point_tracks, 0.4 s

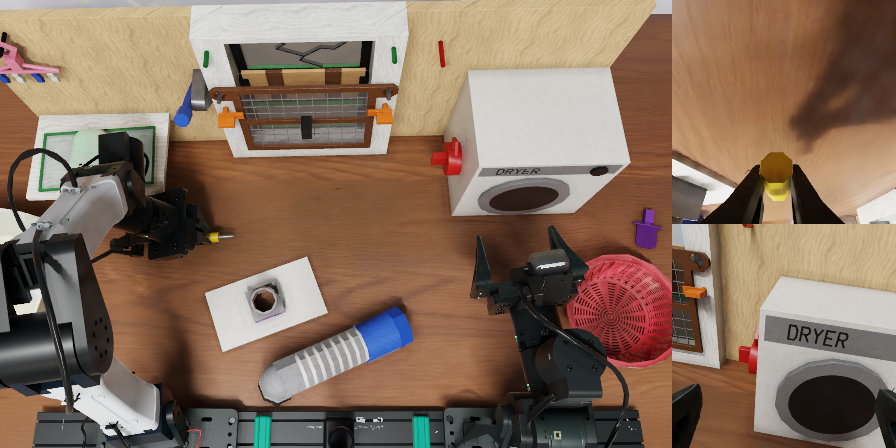R 239 22 755, -11 -92 39, 99 -14 -6, 91. L -215 20 921, 43 24 87, -7 -95 30, 15. Camera 914, 0 -33 -94
0: (538.2, 330.1, 0.709)
1: (474.2, 246.6, 0.759)
2: (558.5, 234.9, 0.752)
10: (150.1, 218.1, 0.817)
11: (203.4, 226.3, 0.926)
12: (203.3, 246.9, 0.916)

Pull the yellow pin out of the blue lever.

0: (538.3, 330.1, 0.708)
1: (474.2, 246.5, 0.758)
2: (558.6, 234.9, 0.751)
10: (157.5, 228.0, 0.833)
11: (207.8, 238.5, 0.942)
12: (207.4, 257.3, 0.932)
